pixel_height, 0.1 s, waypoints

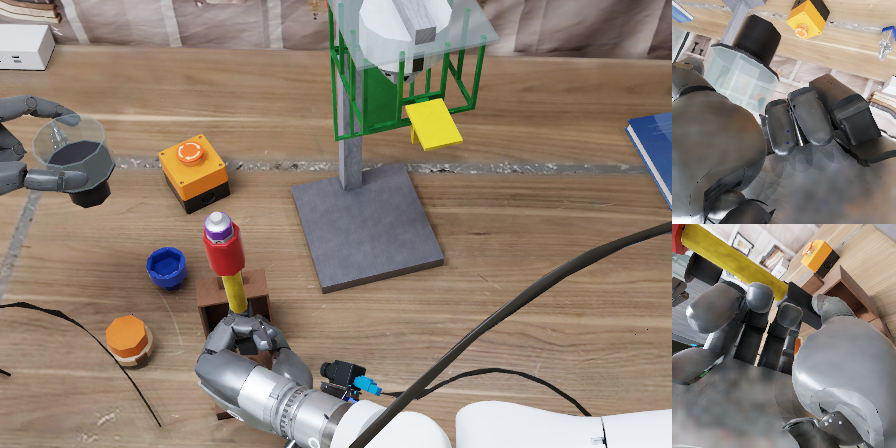R -116 763 444, -10 17 98, 99 8 8, 17, tips -44 -147 236, -46 -177 238, -11 -127 172, 11 -127 167, 23 -134 139. L -284 597 541, 68 70 20, -29 1 96, 69, tips -82 127 220, -84 213 220, -32 148 127, -13 150 125, 2 166 111. Camera 892, -2 80 61, 100 2 0

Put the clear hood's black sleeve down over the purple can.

R246324128500500500483t500500500i500501500m500500500r500500500 L077144330501498501482t500499500i500500500m500500500r500500500
